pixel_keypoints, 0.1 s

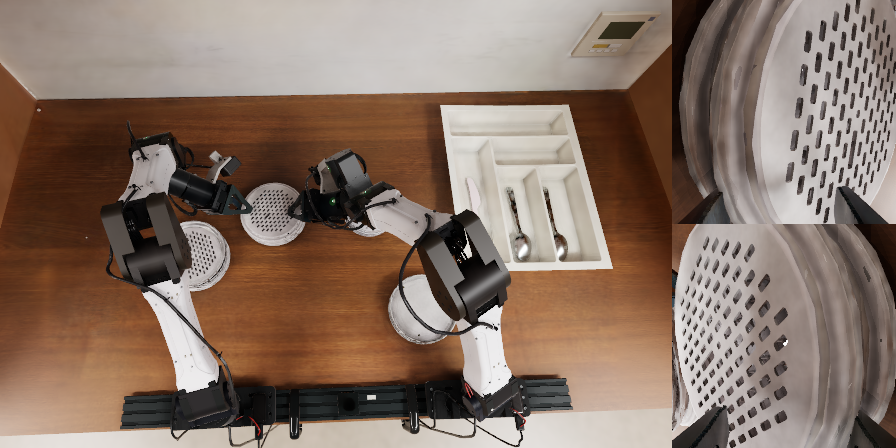R -82 -24 948, -75 15 65, 66 12 74, 47. L -213 -34 954, 73 34 60, 62 4 -78, 42. Camera 931, 2 -36 -93

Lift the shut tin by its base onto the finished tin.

R511470505462480510481486503 L355452517408482518398482512
